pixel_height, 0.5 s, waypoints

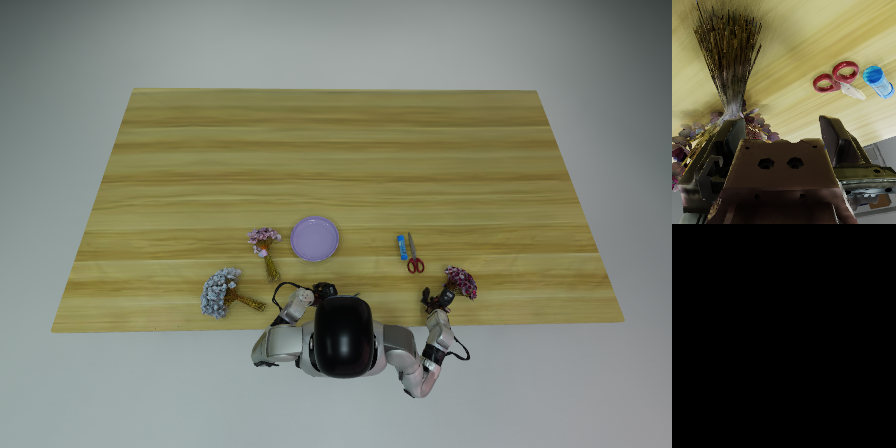R 349 1083 206, 23 71 66, -80 -25 54, 59. L 4 1112 197, 69 71 14, -33 13 94, 80. Camera 1167, 0 92 40, 100 0 0

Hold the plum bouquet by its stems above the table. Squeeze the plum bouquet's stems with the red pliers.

R437303048463524494499 L337303035511509511500
